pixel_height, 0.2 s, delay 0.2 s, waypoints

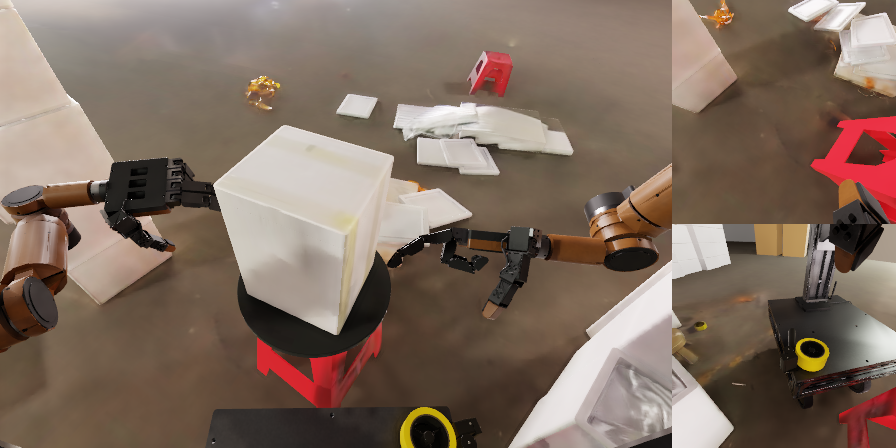R 236 521 314, -28 49 -82, 64 -54 -54, 150, tips -94 -46 167, -183 -206 118, -159 -230 113, -37 -90 43, -19 -109 36. L -350 567 529, 13 99 8, 70 -14 70, 151, tips -94 46 167, -184 208 115, -160 232 111, -37 91 43, -18 109 35. Base. Head 0 46. Camera 690, 1 72 69, 100 -1 0

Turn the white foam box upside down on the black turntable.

R445290172t501500500i500500500m500500500r499500499l499500499 L198230128500500500500t500500500i501499501m500500501r499500499l500500499 E500500
